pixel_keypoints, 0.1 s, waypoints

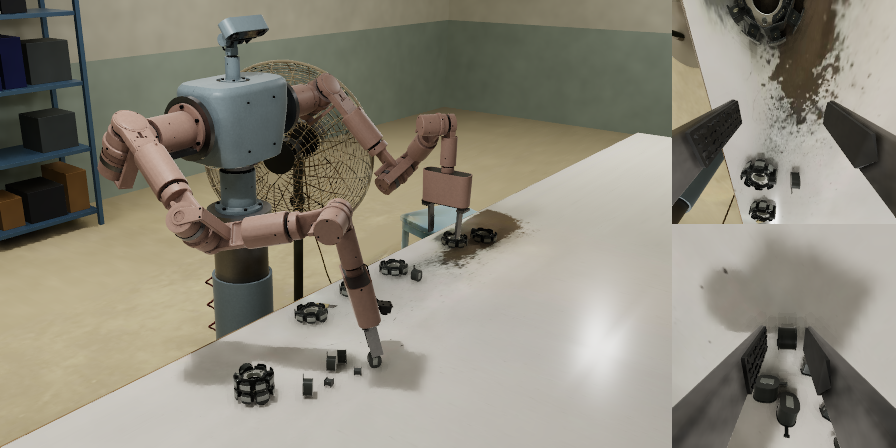R 85 267 1603, 25 90 36, 14 34 -93, 35. L 324 19 2186, 0 94 34, 80 21 -56, 82. Camera 851, 0 -94 -34

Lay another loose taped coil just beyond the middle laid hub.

R526623504536684502540700506 L609453500623515499592503501
